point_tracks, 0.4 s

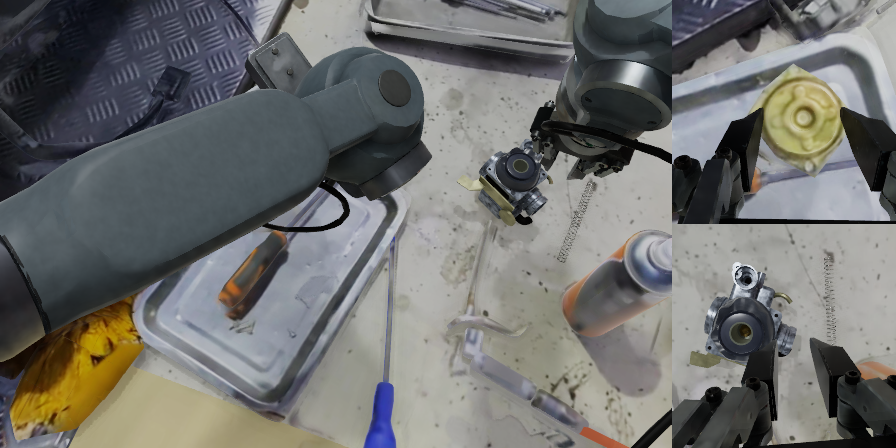R 246 -60 655, 16 22 96, 88 40 -24, 23. L -75 -64 717, -31 5 95, 75 -61 28, 51. Camera 703, 1 -40 -92
0: (586.6, 129.0, 0.540)
1: (541.2, 162.3, 0.660)
2: (579.3, 177.1, 0.650)
10: (298.2, 154.8, 0.603)
11: (295.8, 154.1, 0.727)
12: (250.0, 188.4, 0.707)

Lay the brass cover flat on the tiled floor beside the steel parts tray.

0: (586.5, 129.1, 0.540)
1: (540.8, 162.1, 0.660)
2: (579.7, 177.3, 0.650)
10: (298.5, 153.6, 0.602)
11: (293.4, 155.0, 0.724)
12: (253.2, 185.0, 0.707)
